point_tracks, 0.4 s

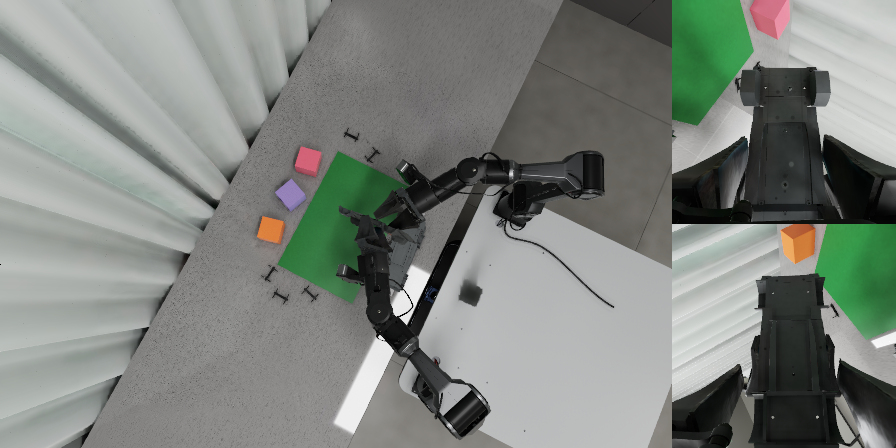R 118 -7 1129, -84 50 22, 43 36 83, 86. L 85 4 1144, -8 -90 42, -44 -35 -83, 68. Camera 1327, 1 -15 -99
0: (429.6, 195.1, 1.103)
1: (377.4, 212.7, 1.085)
2: (392.8, 229.0, 1.173)
10: (377.1, 272.5, 1.093)
11: (364.2, 219.1, 1.108)
12: (377.9, 231.7, 1.180)

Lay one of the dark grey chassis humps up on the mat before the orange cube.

0: (442.6, 183.3, 1.115)
1: (399.3, 214.4, 1.088)
2: (406.3, 216.6, 1.192)
10: (368.9, 273.6, 1.086)
11: (358.7, 222.8, 1.128)
12: (364.4, 240.2, 1.188)
